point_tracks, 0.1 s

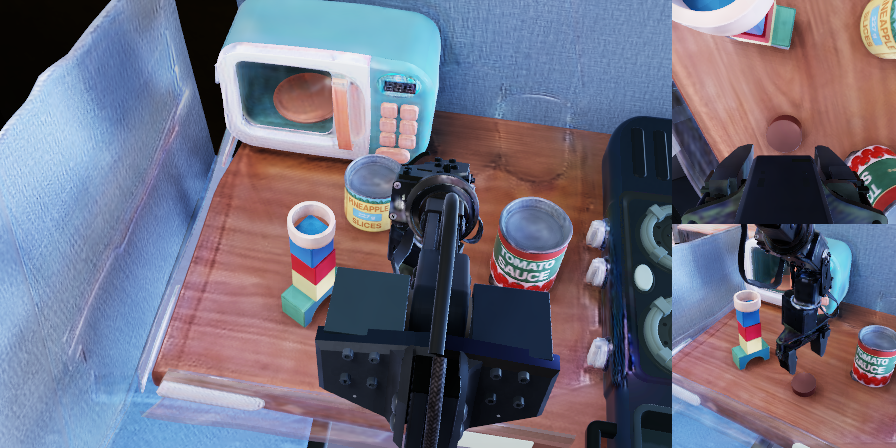R 82 63 775, 0 59 81, 51 -70 51, 55. Camera 730, 0 -60 -80
0: (438.5, 214.0, 0.678)
1: (406.4, 323.5, 0.756)
2: (443.7, 263.0, 0.794)

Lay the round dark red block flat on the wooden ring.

0: (439.6, 236.5, 0.698)
1: (411.4, 344.1, 0.774)
2: (441.7, 280.7, 0.815)
